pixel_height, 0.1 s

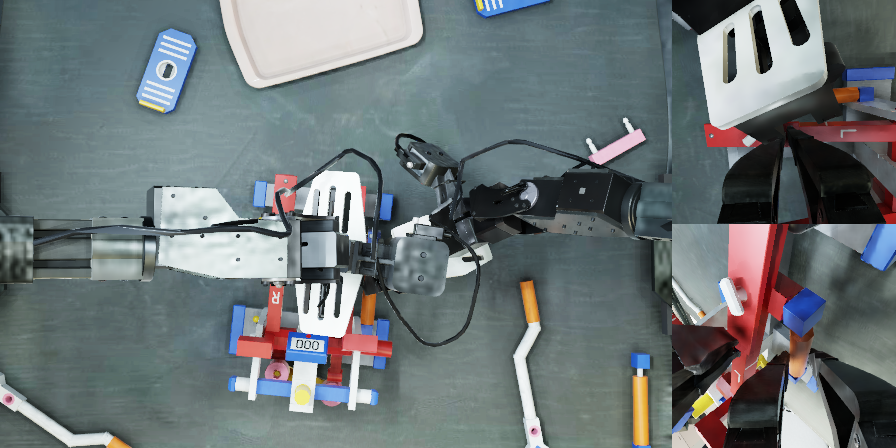R 58 825 -38, -65 68 -34, 72 70 5, 13. L 29 781 -4, 32 95 -3, -10 0 -100, 0. Camera 871, 2 100 3, 100 -2 0

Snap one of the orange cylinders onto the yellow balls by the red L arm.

R379285045499501499512 L347256128501499494500
